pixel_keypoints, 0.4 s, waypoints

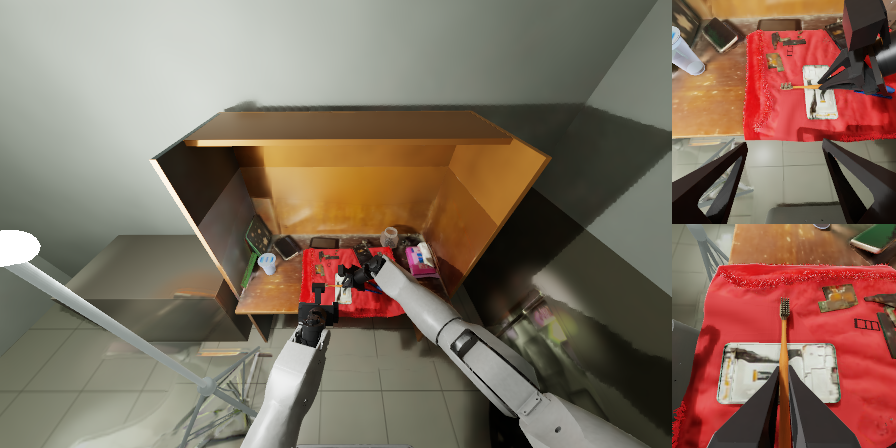R 36 267 926, -64 51 58, 1 -74 67, 11. L -58 302 776, 2 5 100, 100 1 -2, 89. Base. Camera 862, 0 -74 -67

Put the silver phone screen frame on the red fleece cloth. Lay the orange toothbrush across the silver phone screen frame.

R528575500508600491508582509 L481642500500623500469622500 B500500500
